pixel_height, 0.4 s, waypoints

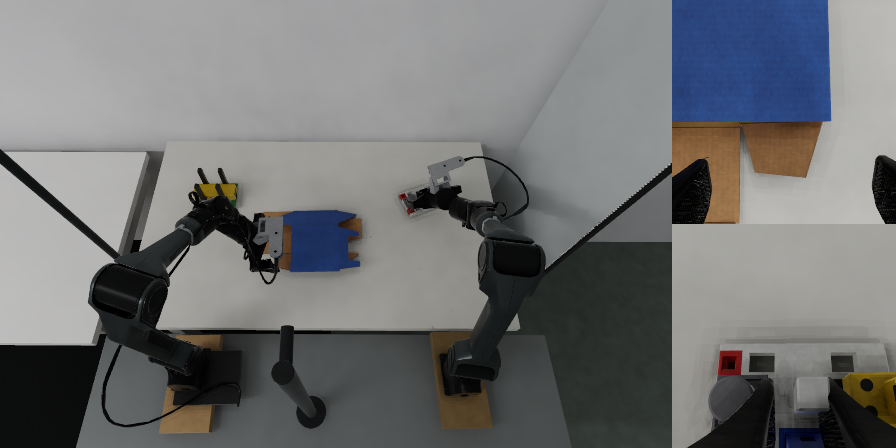R 253 964 624, -25 74 62, 93 1 37, 27. L -153 915 420, 44 90 -1, 3 -3 -100, 89. Camera 1014, 0 88 48, 100 0 0

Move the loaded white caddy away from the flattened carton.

R427191061502502500501 L279262039499502502501
